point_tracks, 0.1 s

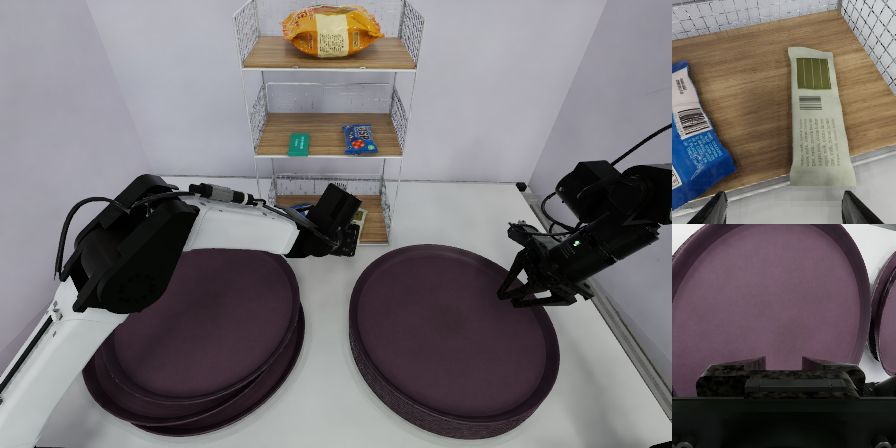R 275 114 533, -55 62 56, -83 -43 -35, 33. L 0 23 782, 16 -3 99, 97 18 -15, 66. Camera 589, 1 -75 -66
0: (585.7, 253.2, 0.466)
1: (522.6, 302.7, 0.542)
2: (500.6, 290.8, 0.523)
10: (326.2, 238.0, 0.664)
11: (354.2, 237.8, 0.776)
12: (318.0, 230.7, 0.789)

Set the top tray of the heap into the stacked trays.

0: (552.6, 251.9, 0.467)
1: (494.8, 303.7, 0.540)
2: (470.7, 289.4, 0.523)
10: (309.8, 237.6, 0.626)
11: (342.5, 235.5, 0.737)
12: (304.1, 228.2, 0.750)
